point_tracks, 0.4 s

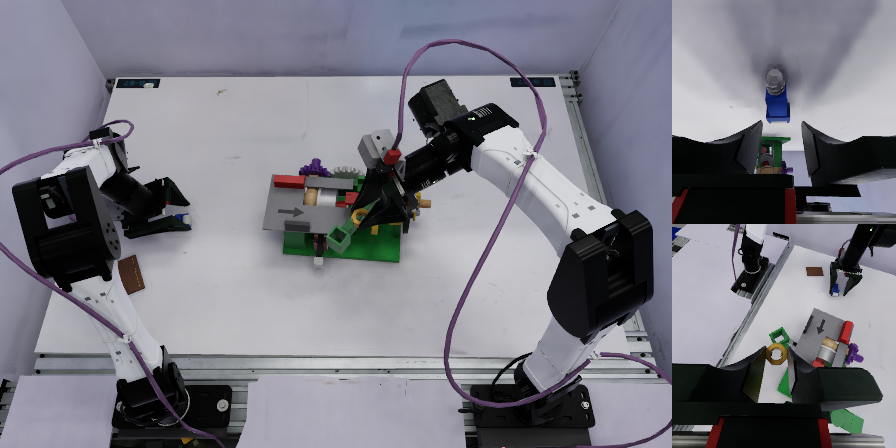R 39 -15 820, -87 46 18, -34 -82 45, 30. L -321 -15 1076, 28 41 87, -17 -87 46, 56. Camera 955, -2 -48 -88
0: (428.5, 178.5, 0.798)
1: (366.2, 227.4, 0.809)
2: (354.8, 201.7, 0.831)
10: (147.9, 190.1, 0.972)
11: (181.4, 201.3, 1.094)
12: (182.7, 232.8, 1.059)

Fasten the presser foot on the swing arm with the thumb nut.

0: (428.5, 178.5, 0.799)
1: (362.7, 219.6, 0.816)
2: (358.1, 209.2, 0.825)
10: (151.1, 192.7, 0.979)
11: (184.6, 212.7, 1.091)
12: (185.1, 227.1, 1.074)
